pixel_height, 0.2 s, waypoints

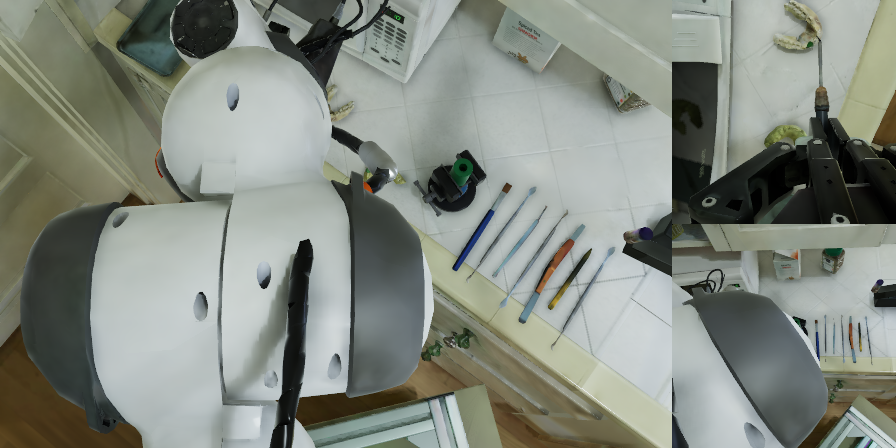R -88 949 442, 11 95 28, -39 30 -87, 9. Camera 1107, 0 97 24, 100 0 0

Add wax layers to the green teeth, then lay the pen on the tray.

R232058127499502500491
